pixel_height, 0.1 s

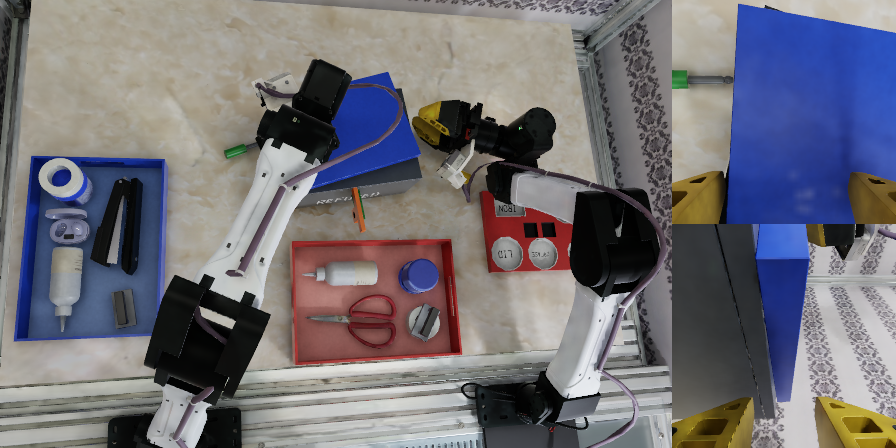R 297 756 368, -98 0 22, 0 -100 0, 30. L 77 744 302, 6 93 37, 88 -23 42, 60. Camera 860, 18 96 22, 98 -19 0

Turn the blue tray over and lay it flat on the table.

R422117105500500500501 L315137120503503497501
